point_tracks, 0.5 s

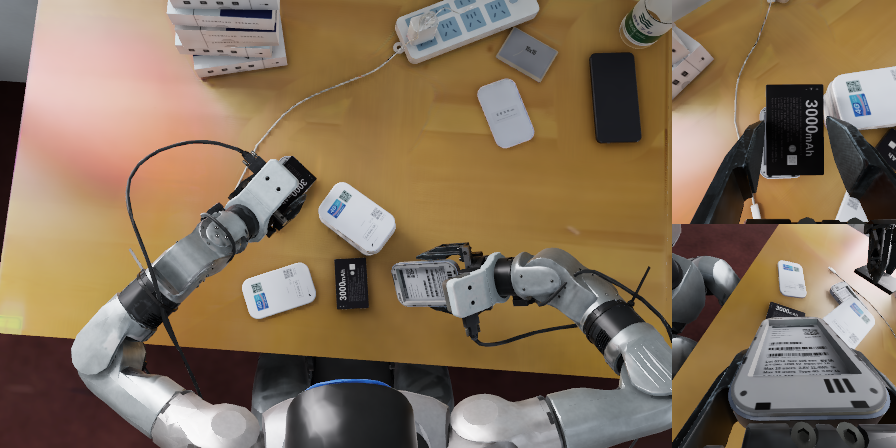R 127 78 1001, -80 9 60, -22 -96 -15, 62. L -71 -53 1032, 47 -45 76, 72 69 -4, 48. Camera 1115, 0 -14 -99
0: (511.3, 276.7, 0.929)
1: (434.9, 309.4, 1.007)
2: (422.7, 252.1, 0.995)
10: (237.3, 225.0, 0.940)
11: (303.2, 203.1, 1.030)
12: (268.5, 170.1, 1.033)

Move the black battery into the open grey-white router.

0: (518.2, 277.9, 1.034)
1: (431.3, 285.9, 1.069)
2: (439.5, 242.8, 1.079)
10: (238.6, 207.2, 0.986)
11: (292.9, 196.7, 1.088)
12: (266.1, 172.9, 1.094)
